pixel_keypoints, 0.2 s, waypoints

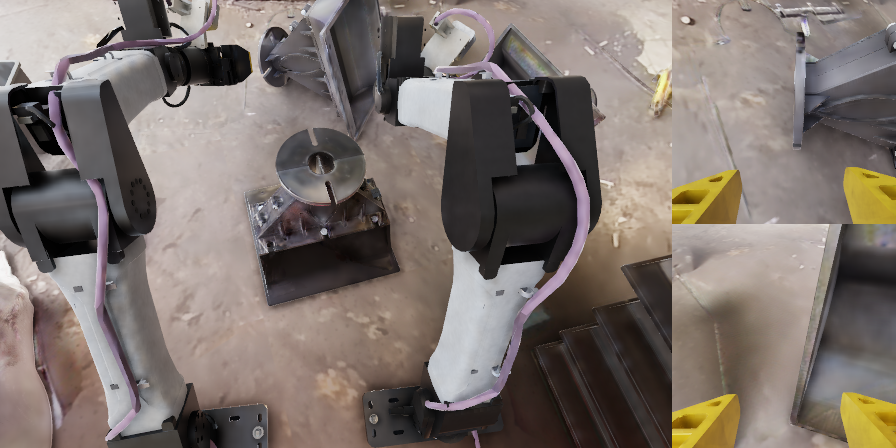R 204 -274 620, 67 -40 63, 68 67 -29, 53. L -197 -311 638, 43 -44 79, 90 17 -40, 54. Camera 572, 5 -43 -90

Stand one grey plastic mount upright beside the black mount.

R574296504594269501621297504 L353260514416251507390253506
